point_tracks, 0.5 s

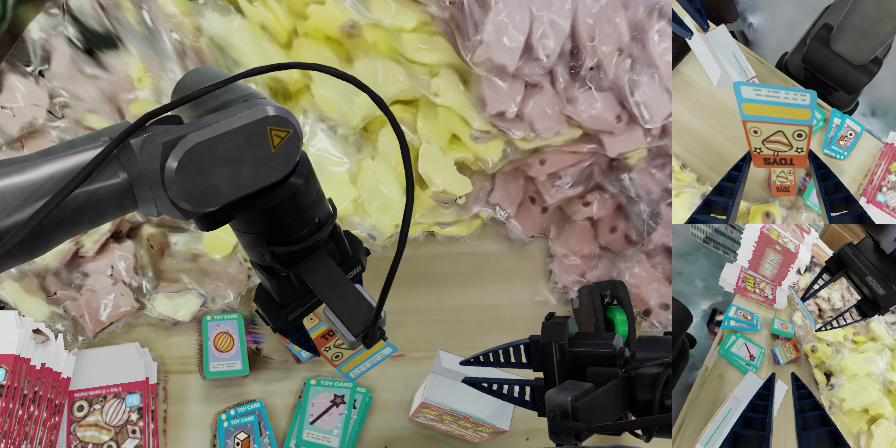R 143 152 652, -85 7 52, -13 -99 -8, 15. L -2 114 686, 31 71 64, -77 58 -27, 55. Camera 906, 0 -41 -91
0: (598.4, 377.9, 0.589)
1: (476.3, 387.4, 0.653)
2: (472.4, 355.0, 0.650)
10: (295.6, 254.5, 0.610)
11: (307.2, 351.0, 0.676)
12: (360.5, 307.6, 0.696)

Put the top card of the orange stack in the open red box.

0: (581.0, 337.6, 0.582)
1: (459.8, 365.9, 0.639)
2: (449.0, 332.0, 0.625)
10: (294.9, 252.1, 0.607)
11: (308.9, 348.0, 0.673)
12: (358.0, 308.2, 0.692)
